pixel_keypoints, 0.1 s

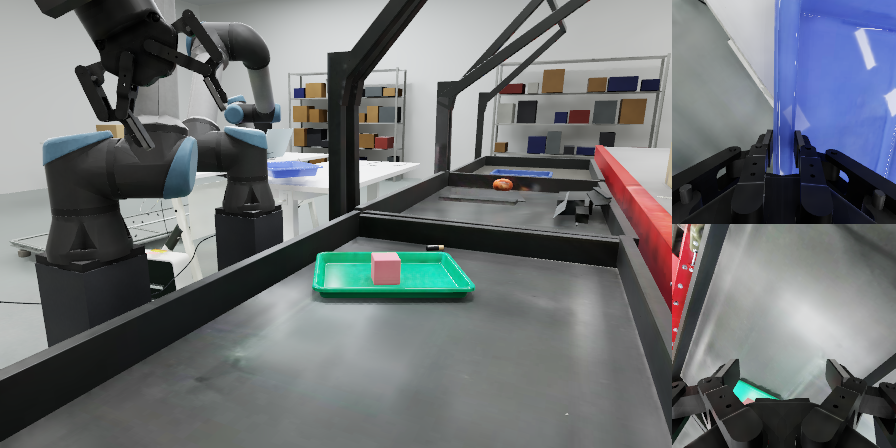R -168 -111 506, 45 85 27, -88 47 -2, 85. L -343 -263 2016, 27 89 36, 83 -41 37, 21. Camera 370, 0 -97 -23

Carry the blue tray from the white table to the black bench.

R288196500 L414369499425407497421409501
